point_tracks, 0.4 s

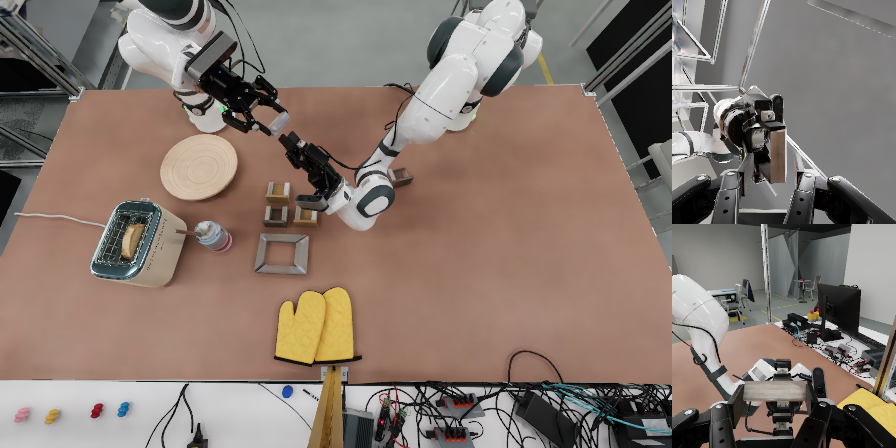R -139 -237 616, 82 56 10, -51 81 -30, 63. L -116 -207 639, -59 -58 -57, 63 12 -77, 44. Camera 931, -1 -35 -94
0: (232.0, 91.0, 0.604)
1: (286.5, 110.3, 0.628)
2: (266.0, 134.8, 0.603)
10: (319.0, 172.5, 0.707)
11: (294.7, 136.5, 0.615)
12: (281.8, 140.1, 0.664)

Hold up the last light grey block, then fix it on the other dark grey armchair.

0: (239.3, 100.3, 0.616)
1: (287.6, 125.0, 0.636)
2: (277.5, 137.4, 0.623)
10: (319.0, 172.5, 0.707)
11: (294.8, 136.5, 0.614)
12: (281.8, 140.0, 0.664)
